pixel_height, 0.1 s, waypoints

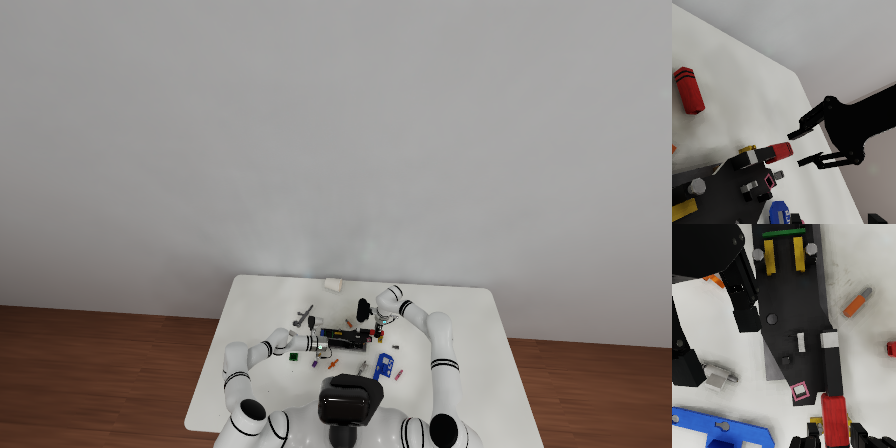R 179 1227 437, -3 100 -1, 19 2 98, 30. L 82 1197 370, 91 42 4, 39 -82 -42, 62. Camera 1338, 0 75 66, 100 0 0

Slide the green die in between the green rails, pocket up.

R374333109497516510499 L347340145507482509500
